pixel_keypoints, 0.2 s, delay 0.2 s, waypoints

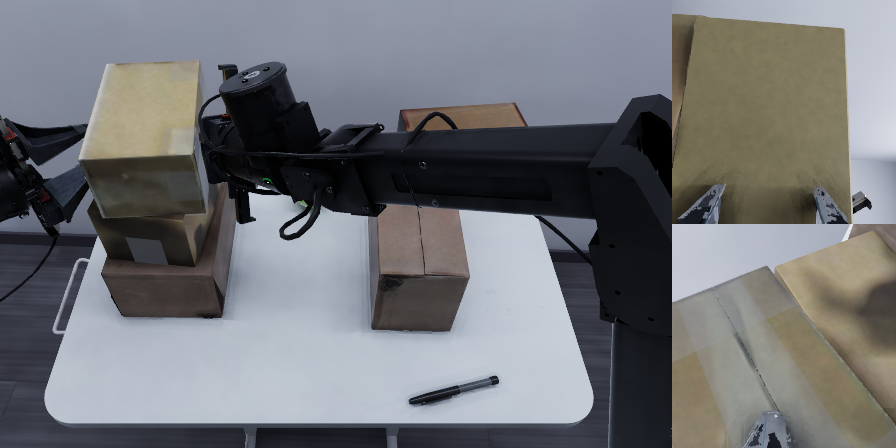R -154 -101 653, -60 -25 76, 3 94 34, 0. L -289 -88 647, 71 -52 48, 1 -67 -75, 43. Camera 698, 2 -65 -76

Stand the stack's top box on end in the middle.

R409407481349376475352402475 L158465495256362483274429489
